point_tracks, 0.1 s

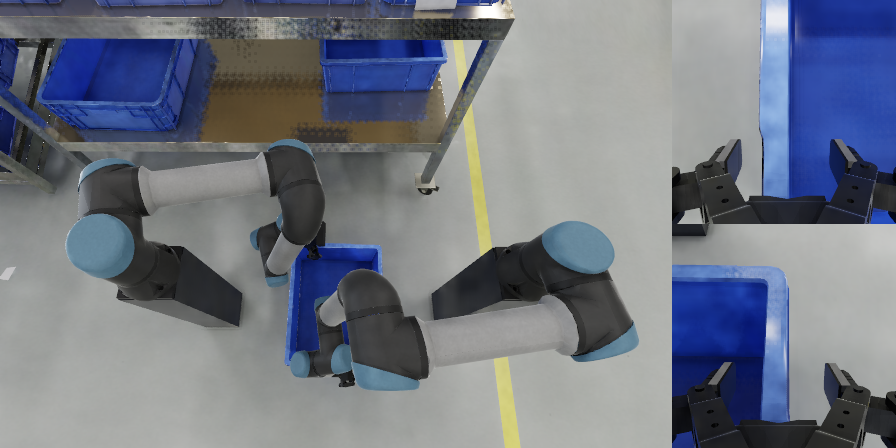R 78 509 1237, 65 30 70, -1 92 -38, 62. L -69 97 1414, 33 37 87, -2 92 -39, 62. Camera 685, 0 -38 -92
0: (336.1, 365.1, 1.153)
1: (357.5, 353.4, 1.253)
2: (357.7, 378.0, 1.221)
10: (307.5, 237.9, 1.309)
11: (318.8, 257.2, 1.398)
12: (319.5, 238.3, 1.429)

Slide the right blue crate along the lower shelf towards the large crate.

0: (335.4, 365.1, 1.116)
1: (357.5, 353.2, 1.216)
2: (357.7, 378.4, 1.184)
10: (306.3, 233.5, 1.274)
11: (318.0, 253.2, 1.363)
12: (318.7, 233.9, 1.394)
